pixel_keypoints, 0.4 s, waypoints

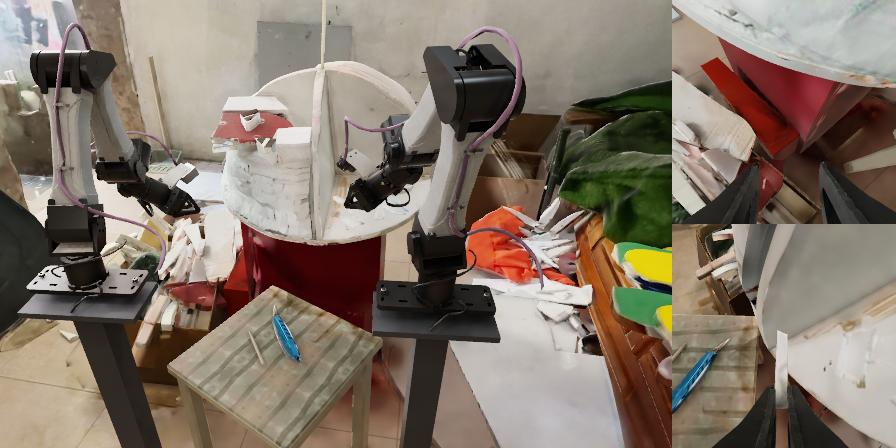R 31 -46 1033, -59 36 72, 57 -45 69, 6. L -370 -44 1213, 54 29 79, 69 37 -62, 33. Camera 1158, 0 -85 -52

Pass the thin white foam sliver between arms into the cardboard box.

R521433456472473428474467428 L313419374366462347364448356
